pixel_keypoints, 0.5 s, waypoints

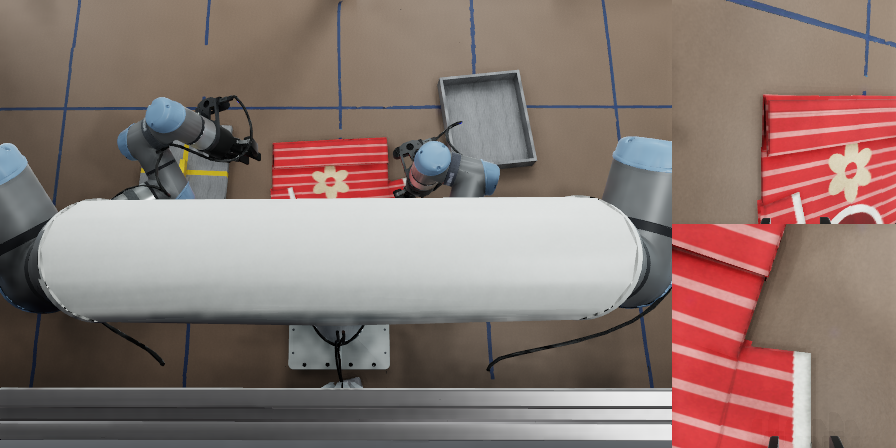R 217 -76 1638, 1 24 97, 93 -35 8, 38. L -220 -172 1551, 52 21 83, 85 -17 -49, 37. Camera 1602, -1 -24 -97

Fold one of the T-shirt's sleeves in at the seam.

R583441506569465506586455506 L385379500
